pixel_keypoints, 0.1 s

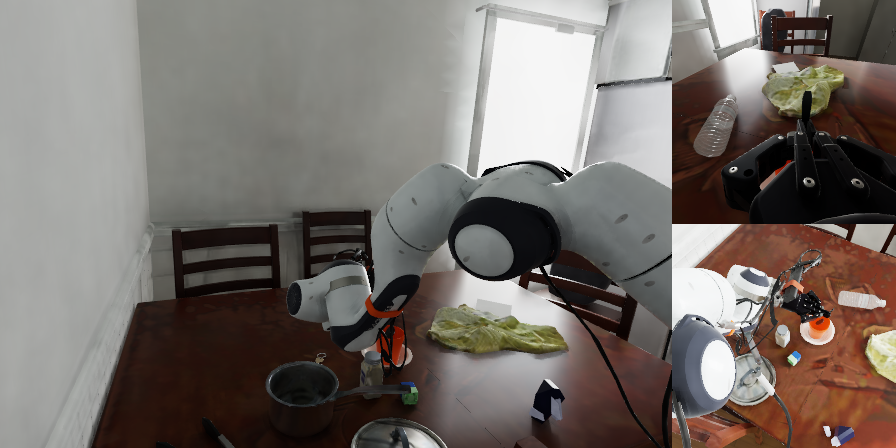R 158 236 1040, 73 22 65, 61 22 -76, 7. Camera 602, 5 -97 -22

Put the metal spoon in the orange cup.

R526639502555642497560647502
